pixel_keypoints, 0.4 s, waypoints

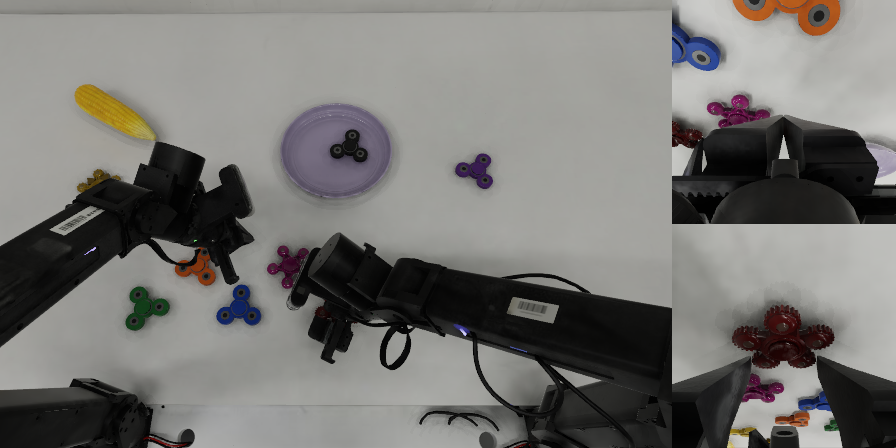R -10 123 689, -38 22 90, -39 84 -37, 54. L -140 23 707, 46 18 87, -40 -83 39, 0. Camera 700, -1 -41 -91

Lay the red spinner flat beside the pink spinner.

R527611509499593502484644511 L355502500410514500414530500
